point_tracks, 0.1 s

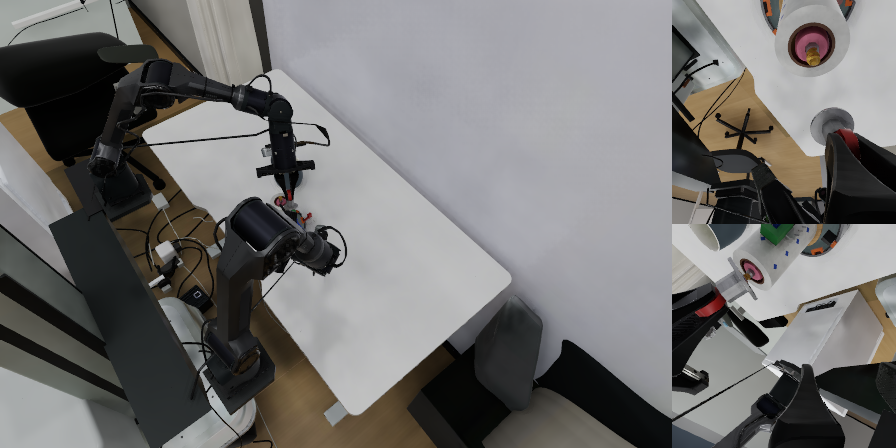R -159 28 1034, -59 -19 78, -23 97 5, 50. L -121 -77 1092, 6 87 50, 97 -17 17, 8. Camera 1095, 0 -55 -84
0: (296.5, 246.8, 0.940)
1: (274.1, 221.6, 1.032)
2: (267.6, 249.4, 1.036)
10: (283.3, 149.7, 1.032)
11: (294.5, 193.3, 1.094)
12: (283.8, 195.0, 1.090)

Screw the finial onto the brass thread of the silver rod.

0: (295.0, 247.4, 0.940)
1: (272.2, 222.1, 1.031)
2: (266.3, 250.5, 1.036)
10: (274.4, 152.8, 1.010)
11: (284.5, 186.1, 1.107)
12: (277.0, 187.9, 1.104)
